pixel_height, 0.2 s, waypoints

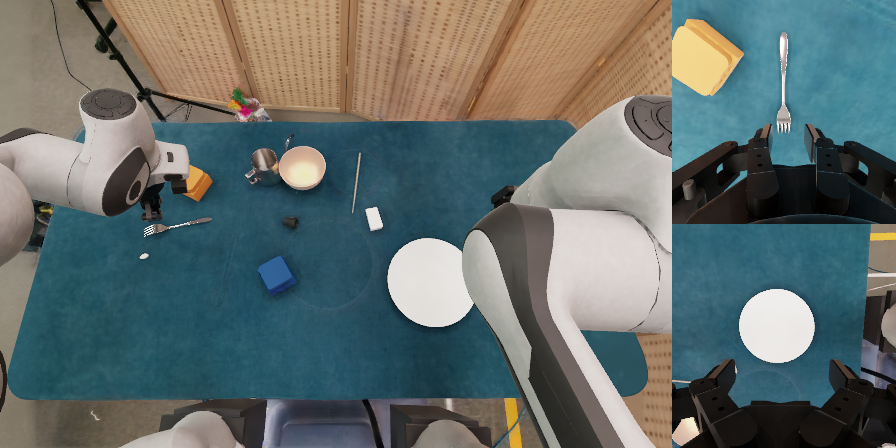R 241 546 166, 0 100 2, -4 2 -100, 85. L -396 742 330, -23 97 -6, 23 0 -97, 32. Camera 871, 0 93 36, 100 0 0

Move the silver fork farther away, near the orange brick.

L157206126500500500501
